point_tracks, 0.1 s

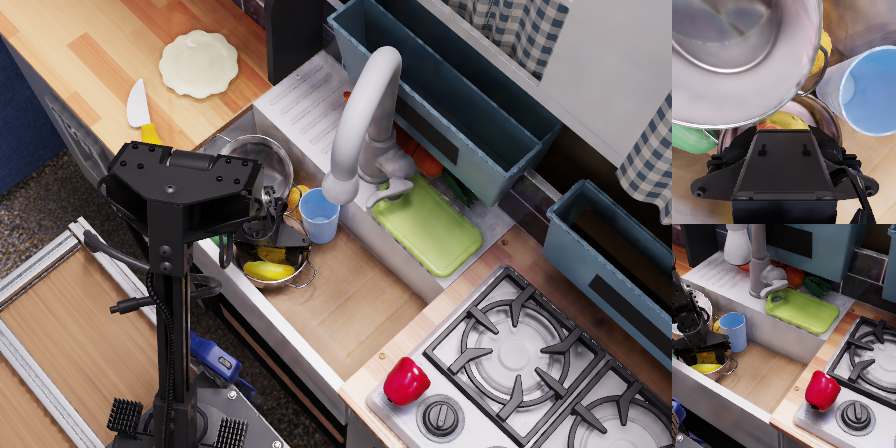R -75 32 996, 10 33 94, 98 12 -15, 41. Camera 844, 0 -40 -92
0: (253.6, 216.6, 0.883)
1: (248.2, 247.5, 1.000)
2: (298.1, 253.8, 0.991)

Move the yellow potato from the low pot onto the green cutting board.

0: (252.1, 211.7, 0.869)
1: (249.3, 241.6, 0.987)
2: (295.5, 248.3, 0.978)
